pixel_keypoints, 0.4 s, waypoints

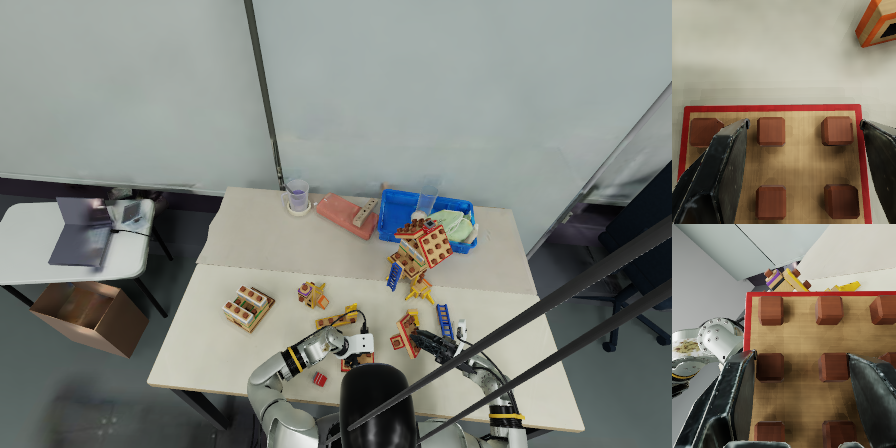R 211 291 880, -83 -38 40, 42 3 91, 45. L 91 389 971, 69 50 53, -5 75 -66, 53. Camera 1016, 3 -66 -75

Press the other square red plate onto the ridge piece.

R625702500580667524581664477 L503682502532706520531696484
